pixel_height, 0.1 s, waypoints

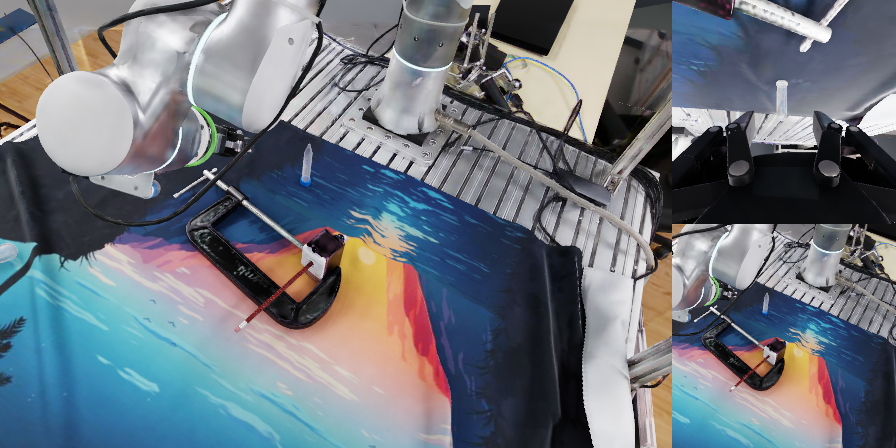R -129 622 649, 17 68 71, -97 0 24, 50. Camera 695, 10 79 60, 99 -12 0

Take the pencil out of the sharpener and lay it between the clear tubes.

R229130096482501503501
